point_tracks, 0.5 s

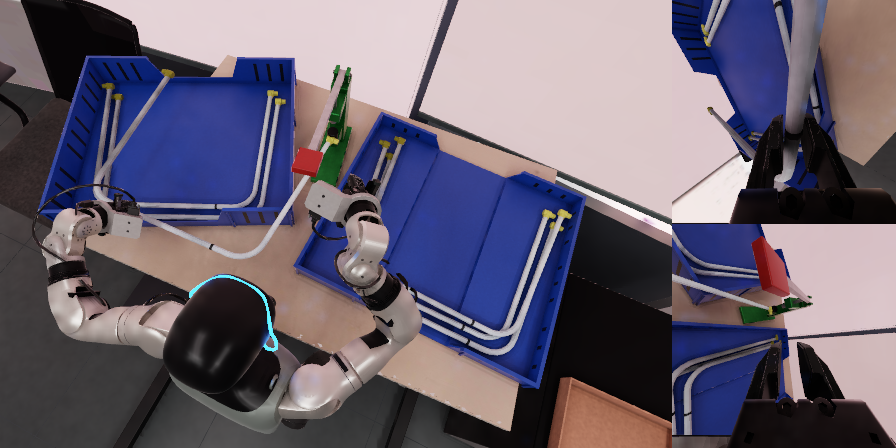R 27 -78 711, -14 -61 78, 37 -77 -53, 17. L -481 -36 899, 22 -22 95, -29 91 28, 14. Camera 964, 4 -40 -92
0: (363.2, 220.5, 0.617)
1: (346.6, 190.4, 0.721)
2: (354.3, 174.0, 0.701)
10: (91.8, 219.4, 0.785)
11: (132.8, 215.5, 0.904)
12: (134.8, 202.1, 0.894)

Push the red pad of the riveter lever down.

0: (409.5, 282.3, 0.681)
1: (388.4, 248.9, 0.788)
2: (395.6, 234.4, 0.768)
10: (99.8, 208.9, 0.794)
11: (133.1, 198.1, 0.910)
12: (132.0, 190.0, 0.903)
